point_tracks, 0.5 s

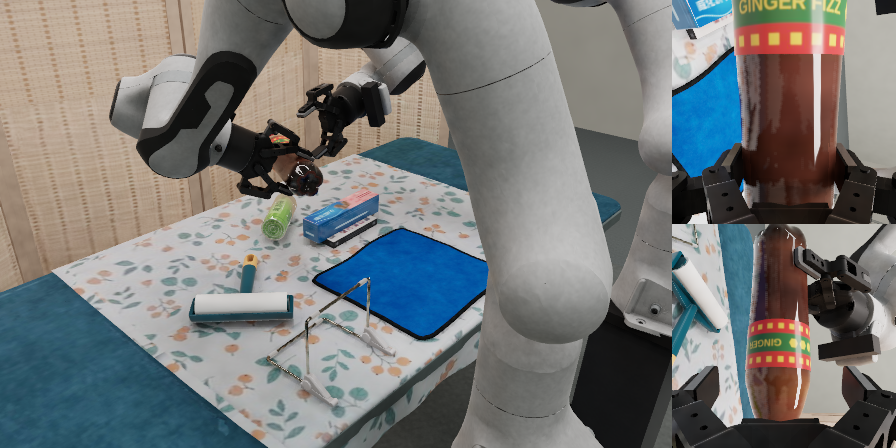R -56 -176 1187, -58 57 -59, -24 -80 -55, 85. L -69 -92 1067, 80 29 53, 46 -86 -24, 59. Camera 662, 0 -88 -47
0: (342.3, 108.2, 1.257)
1: (314.8, 158.3, 1.216)
2: (300.8, 111.7, 1.158)
10: (238.3, 149.4, 1.003)
11: (307.7, 153.4, 1.058)
12: (288.0, 192.0, 1.076)

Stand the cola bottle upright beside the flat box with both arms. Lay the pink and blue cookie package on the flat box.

0: (330.6, 117.3, 1.237)
1: (302.3, 168.8, 1.195)
2: (287.3, 121.9, 1.138)
10: (238.4, 149.3, 1.003)
11: (302.6, 163.3, 1.062)
12: (292.9, 182.4, 1.072)
